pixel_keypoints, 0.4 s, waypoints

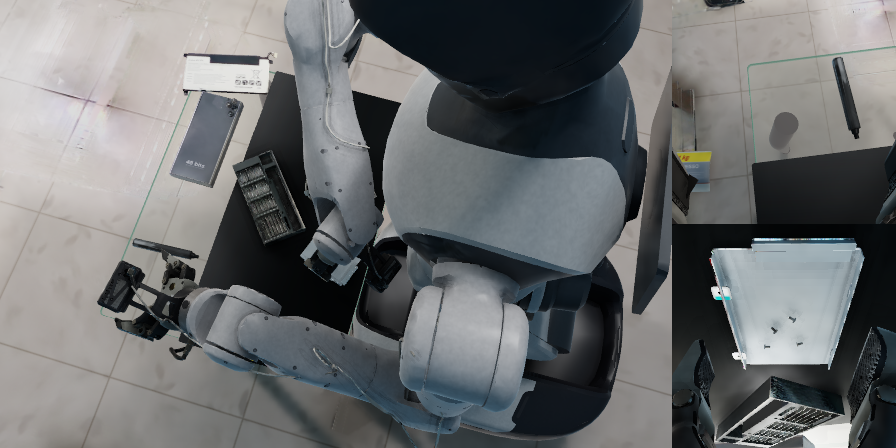R -10 60 1131, -11 21 97, -59 77 -23, 92. L -314 107 920, -77 -14 63, 38 -88 27, 121. Camera 1128, 0 -28 -96

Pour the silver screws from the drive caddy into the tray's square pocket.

R502529511512511510477579509
